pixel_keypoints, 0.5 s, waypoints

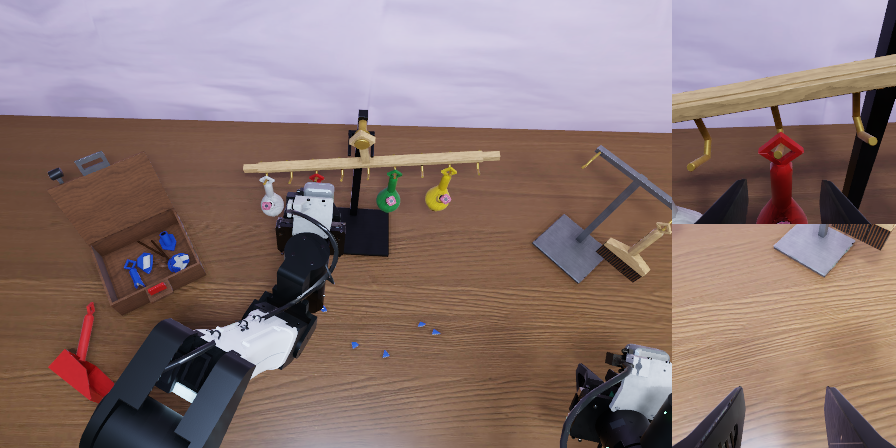R 347 203 654, 15 -38 91, 98 19 -8, 37. L -32 -44 785, 7 -80 59, 100 8 -1, 38. Camera 849, 2 -47 -88

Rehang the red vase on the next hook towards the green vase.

R794833500735720501782734500 L476528520501437517462434516
